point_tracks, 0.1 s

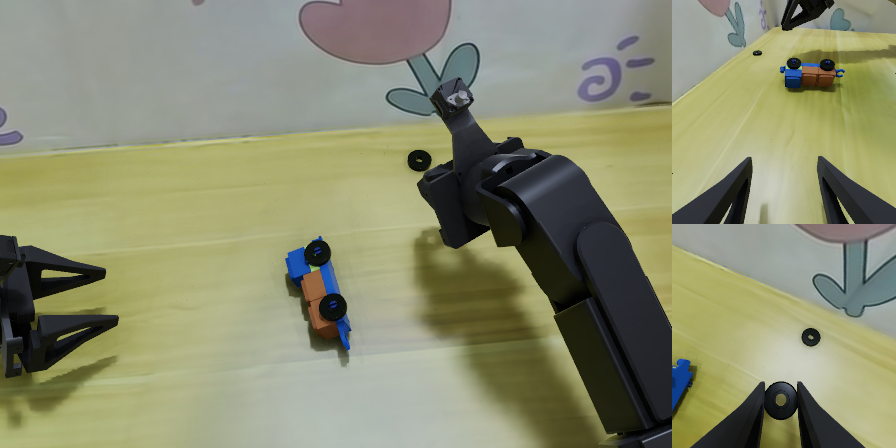R 100 -40 825, -38 -13 91, 84 -46 28, 25. L -223 70 787, 88 -11 45, 36 79 -50, 51. Camera 755, 0 -54 -84
0: (506.4, 196.1, 0.715)
1: (418.8, 193.8, 0.818)
2: (455.5, 173.7, 0.831)
10: (-39.7, 319.1, 0.733)
11: (107.1, 330.3, 0.770)
12: (91.1, 267.8, 0.805)

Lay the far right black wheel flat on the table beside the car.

0: (451.5, 191.0, 0.704)
1: (367.2, 190.7, 0.804)
2: (382.0, 179.1, 0.811)
10: (-70.4, 324.8, 0.721)
11: (80.4, 335.1, 0.760)
12: (63.7, 271.2, 0.796)
